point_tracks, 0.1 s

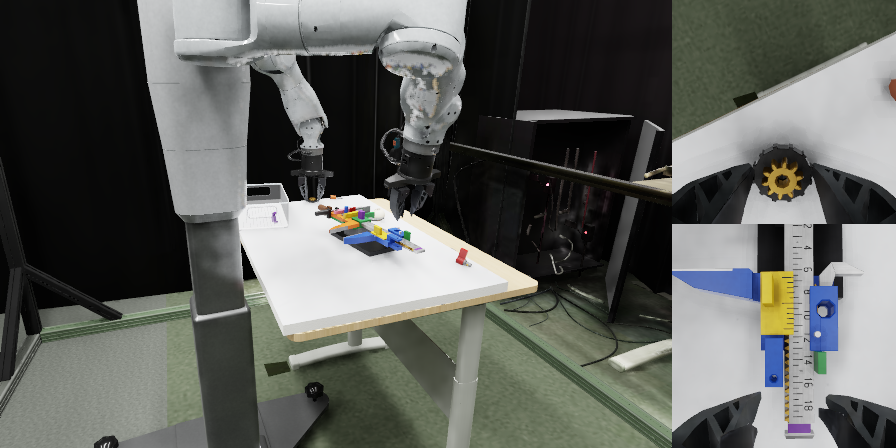R 160 -22 975, -11 84 53, 85 -20 49, 39. L -85 -90 1545, -1 95 32, 100 4 -8, 33. Camera 422, 0 -95 -32
0: (418.2, 165.7, 0.912)
1: (396.7, 216.8, 0.961)
2: (416.8, 211.8, 0.990)
10: (312.0, 165.4, 1.507)
11: (319.7, 198.9, 1.543)
12: (304.9, 198.5, 1.548)

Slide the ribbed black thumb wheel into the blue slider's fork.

0: (405.9, 172.2, 0.891)
1: (382.9, 220.7, 0.955)
2: (405.7, 211.8, 0.987)
10: (311.7, 157.4, 1.491)
11: (315.4, 191.4, 1.527)
12: (309.8, 191.4, 1.528)
